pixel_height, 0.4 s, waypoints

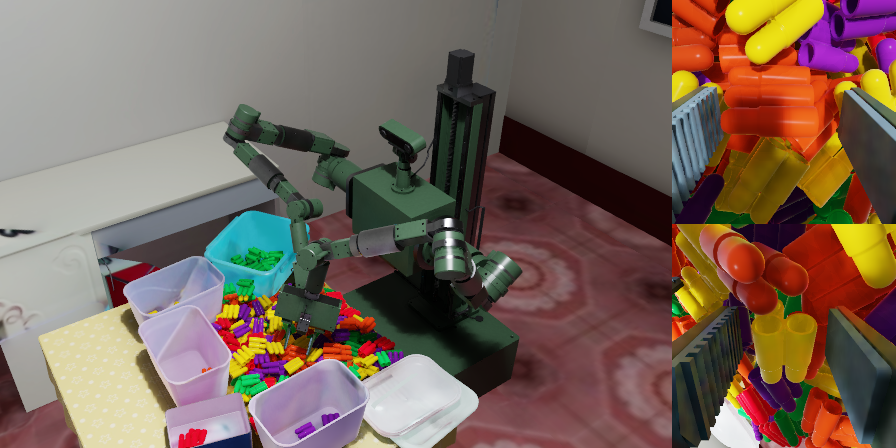R -66 1224 1358, 15 82 -55, 3 56 83, 39. L -97 1226 1247, -24 95 -17, -96 -22 15, 54. Base. Camera 1306, 0 56 83, 100 0 0

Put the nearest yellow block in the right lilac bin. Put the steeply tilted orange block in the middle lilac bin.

R311316080500500500494 L298346077500500500495 B500500500
